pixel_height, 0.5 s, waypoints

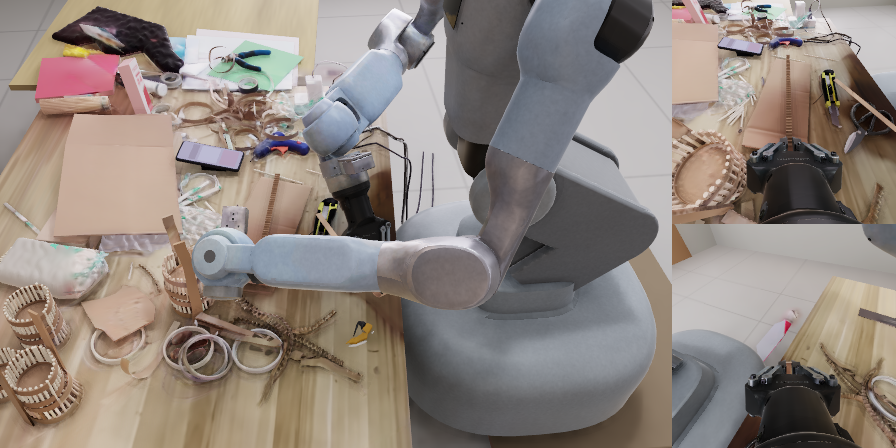R 81 878 757, 32 74 -59, -88 0 -47, 11. L -158 940 858, 4 77 63, 100 0 -7, 10. Camera 973, 0 69 72, 100 0 0

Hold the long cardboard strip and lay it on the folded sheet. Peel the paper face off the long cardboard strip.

R393318087500502500489 L257272030498500501518
